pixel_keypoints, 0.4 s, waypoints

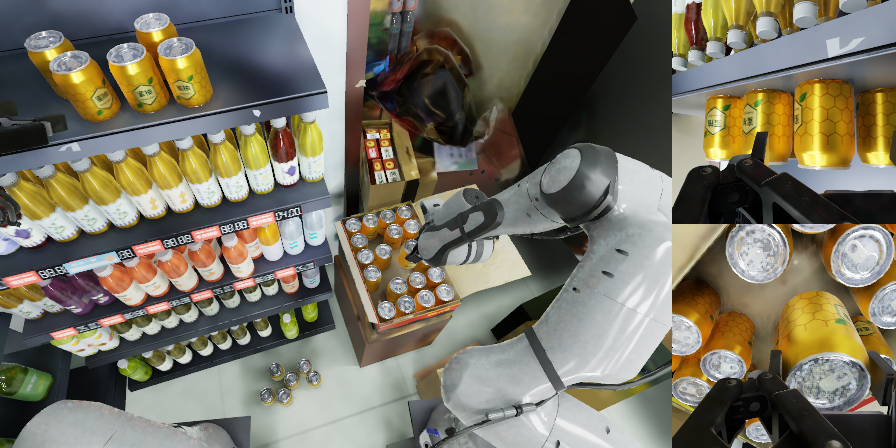R 245 85 1149, -26 43 87, -45 74 -50, 64. L -420 -155 512, 32 -43 84, -94 -28 21, 89. Camera 410, 0 -55 -84

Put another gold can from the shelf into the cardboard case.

R596515500581530491577545510 L121362519180328517236352523
